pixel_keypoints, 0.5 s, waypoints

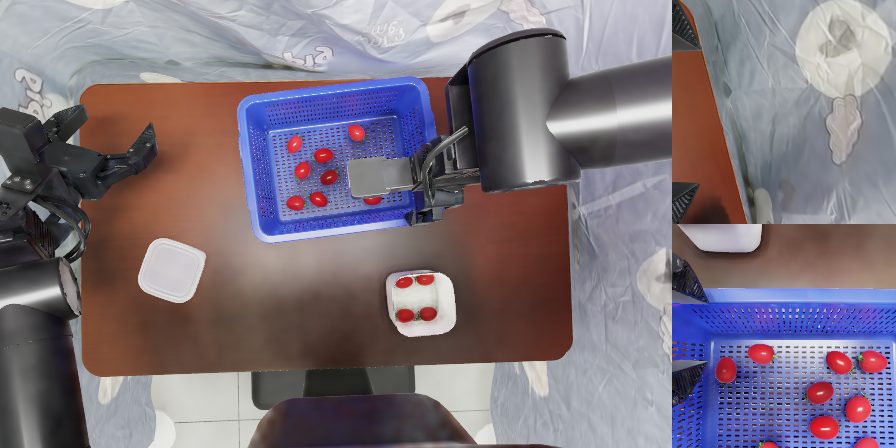R 127 -44 656, -7 12 99, -11 -99 11, 51. L -344 -177 619, 17 -76 62, 96 26 5, 103. Camera 788, 3 -2 -100

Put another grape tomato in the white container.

R572408637561460613556411614
